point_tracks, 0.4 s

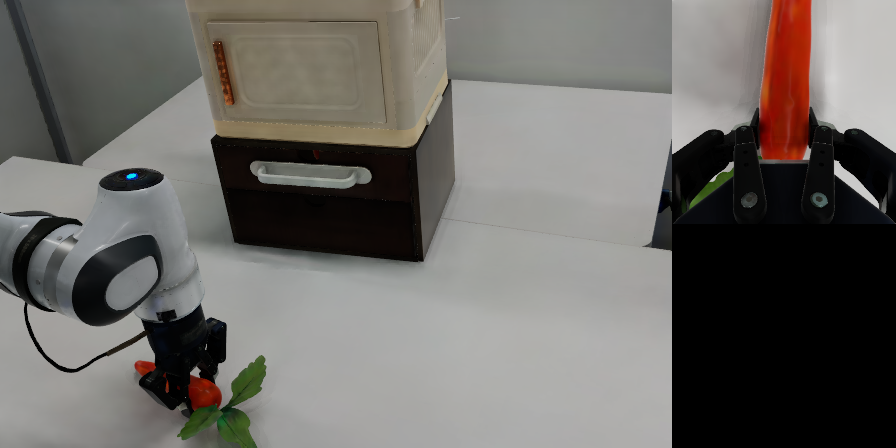R -185 237 1022, 12 83 55, 57 -51 65, 43. Camera 751, -12 -83 -55
0: (178.2, 332.7, 0.957)
1: (182.8, 415.0, 1.002)
2: (214.7, 384.2, 1.043)

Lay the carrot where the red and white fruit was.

0: (179.8, 330.6, 0.959)
1: (194.2, 402.4, 1.018)
2: (205.8, 391.3, 1.033)
